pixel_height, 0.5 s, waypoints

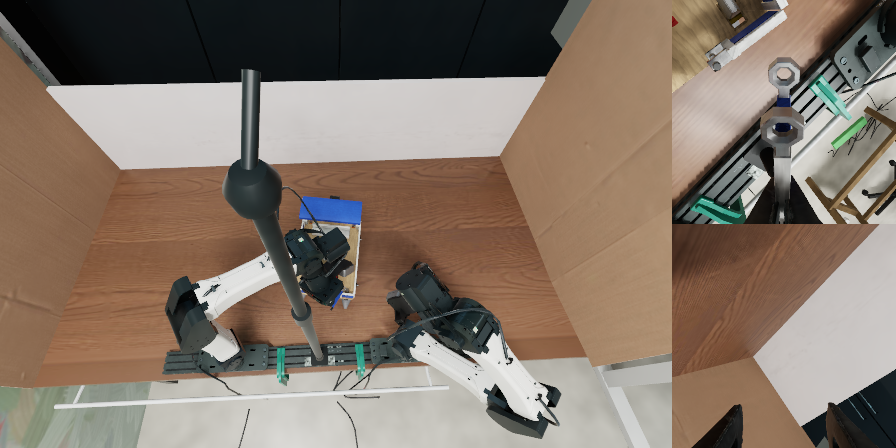R 217 729 301, 11 60 80, -66 -56 51, 42. L -11 816 252, 29 92 -25, 72 -39 -58, 4. Camera 1010, 0 86 52, 100 0 0

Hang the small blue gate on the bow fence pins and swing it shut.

R424272281499503498499 L329306175496480536496
